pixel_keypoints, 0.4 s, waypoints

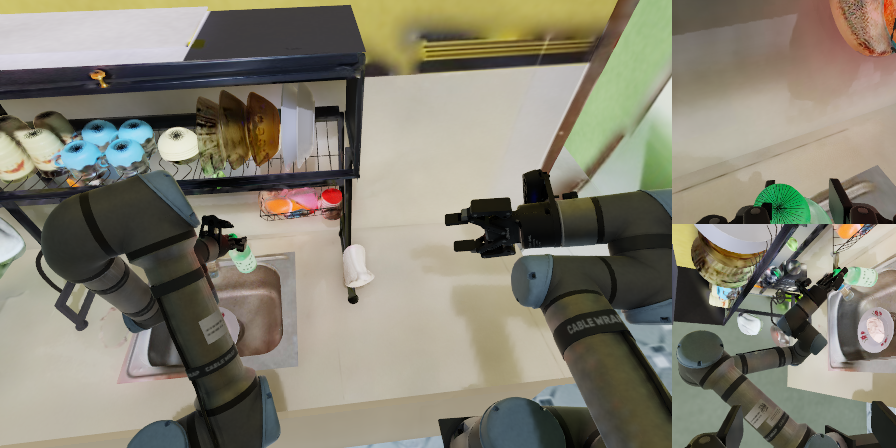R 206 18 647, -90 11 42, 41 56 72, 87. L -329 49 1203, 27 -13 95, 95 21 -24, 40. Camera 1261, -3 -67 -74

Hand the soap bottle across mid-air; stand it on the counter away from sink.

R686503499607488497618538502 L381533492405523497400521489
